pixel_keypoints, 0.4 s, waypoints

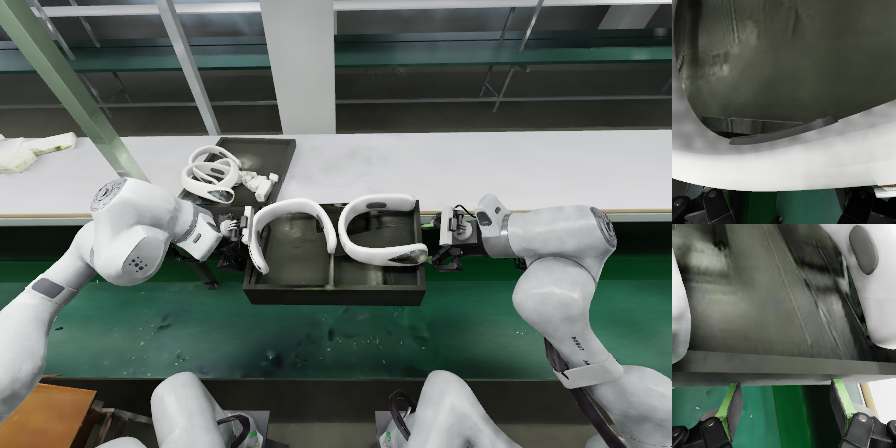R 227 50 695, -59 13 80, 15 -95 26, 79. L -220 70 715, 45 35 82, 8 90 -42, 79. Camera 1078, -2 -66 -75

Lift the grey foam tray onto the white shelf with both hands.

R631515477583552466582500472 L402504456438554459439497462
